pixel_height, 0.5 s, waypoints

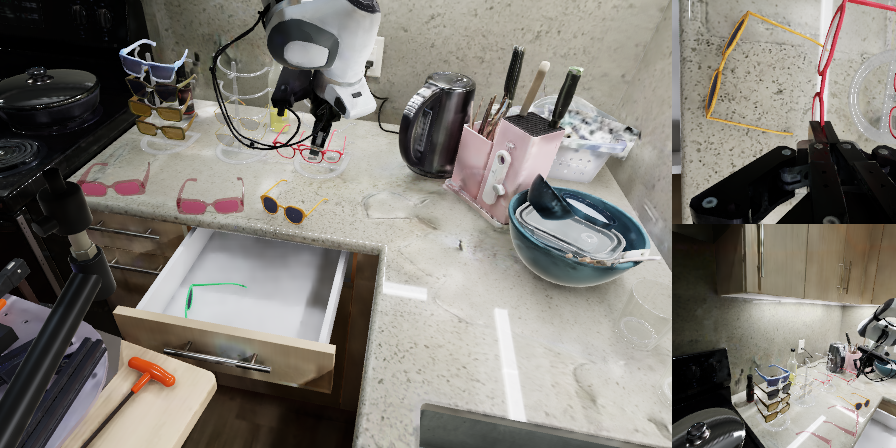R -21 462 831, -20 94 29, 14 -26 95, 4. Camera 613, 3 63 78, 100 -5 0

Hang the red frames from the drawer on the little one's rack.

R325139145500500503496
